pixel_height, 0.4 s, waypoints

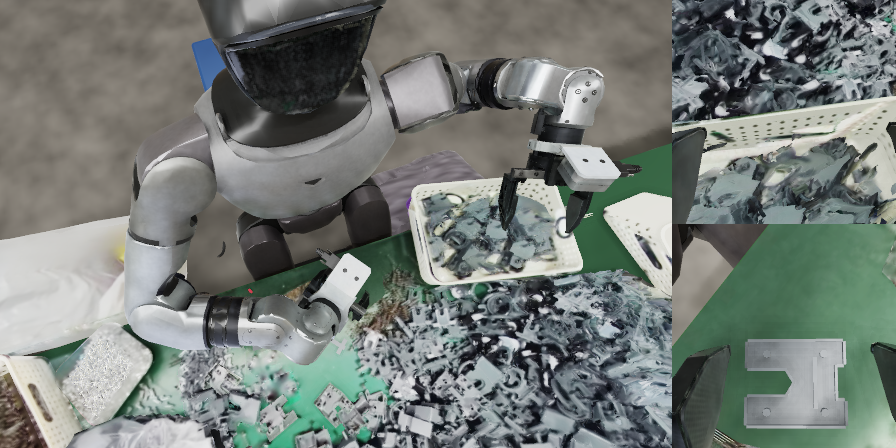R 20 646 77, 32 81 49, 82 2 -57, 64. L 275 493 139, -7 58 -81, -100 -4 6, 81. Camera 668, 0 96 27, 100 0 0

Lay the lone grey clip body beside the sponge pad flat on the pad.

R346283011500500501458 L538224175
